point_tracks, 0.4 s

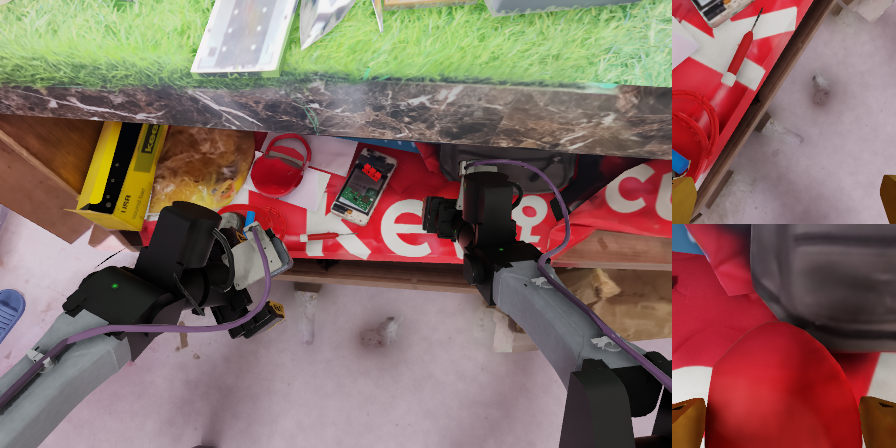R 214 -31 769, 5 -37 93, 100 7 -3, 74. L -111 82 654, 49 4 87, 48 82 -31, 92. Camera 760, 0 -37 -93
0: (474.8, 232.6, 0.657)
1: (431.1, 204.4, 0.770)
2: (485.1, 207.9, 0.767)
10: (200.0, 285.2, 0.549)
11: (277.8, 312.1, 0.636)
12: (245.8, 247.4, 0.671)

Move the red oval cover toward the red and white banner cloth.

0: (490.9, 241.0, 0.663)
1: (459.9, 209.6, 0.778)
2: (506.5, 223.3, 0.769)
10: (200.0, 285.2, 0.549)
11: (277.9, 312.3, 0.636)
12: (245.8, 247.3, 0.671)
